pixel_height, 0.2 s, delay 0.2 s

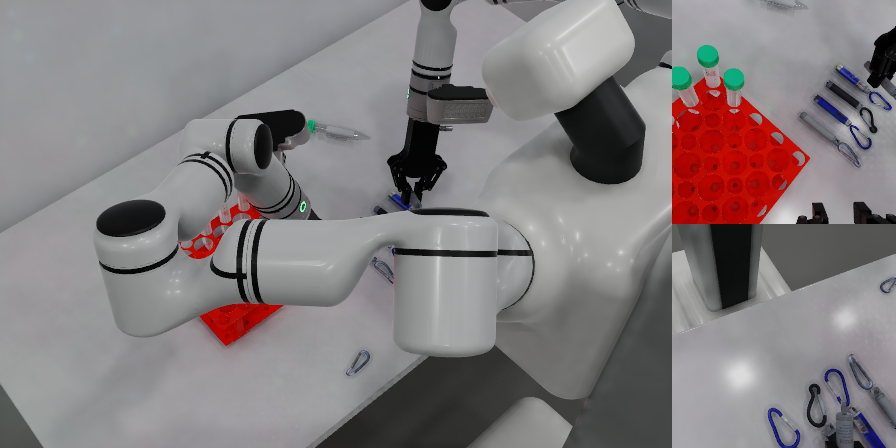R 118 1052 852, -11 92 -39, -96 -19 -19, 12. L -22 974 699, 26 93 26, 96 -23 -13, 27. Camera 1118, 0 80 60, 100 0 0

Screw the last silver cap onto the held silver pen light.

R421181045542447500488 L276277140470437509501
